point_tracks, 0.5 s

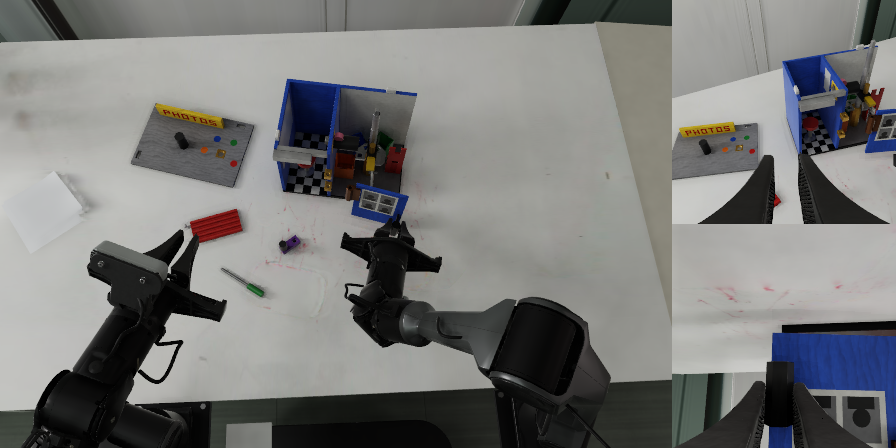R 102 9 942, 19 -56 81, -97 -25 6, 16. L -188 25 678, 27 -69 67, 94 33 -4, 13. Camera 957, 1 -35 -94
0: (387.1, 272.6, 0.845)
1: (405.0, 231.5, 0.941)
2: (385.1, 226.4, 0.943)
10: (135.2, 323.0, 0.598)
11: (197.2, 248.8, 0.677)
12: (172.4, 240.0, 0.679)

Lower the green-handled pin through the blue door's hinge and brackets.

0: (371.4, 272.4, 0.859)
1: (382.6, 225.3, 0.950)
2: (371.2, 223.6, 0.951)
10: (135.2, 322.8, 0.598)
11: (196.8, 248.5, 0.677)
12: (172.8, 240.0, 0.678)
